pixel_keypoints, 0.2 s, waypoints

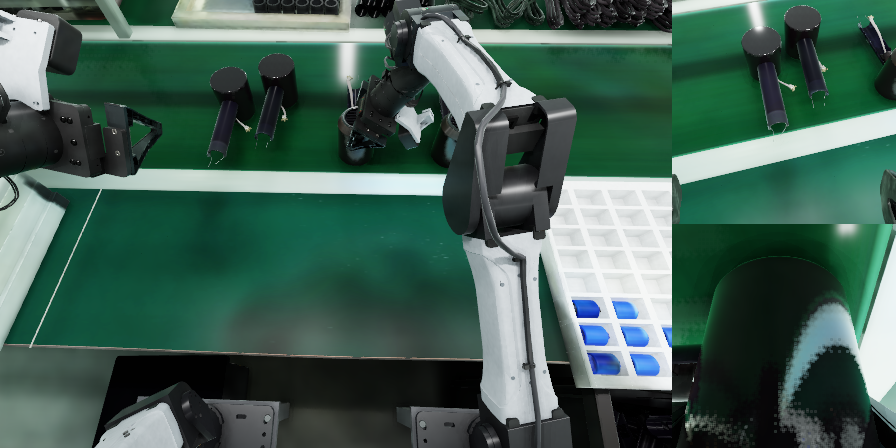R 40 -182 654, -48 31 82, -17 88 -44, 73. L -256 -117 383, 20 -40 89, 97 21 -12, 97. Camera 571, -1 -45 -89

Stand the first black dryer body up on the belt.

R559303500523346486519377514 L163377499326361499231334500
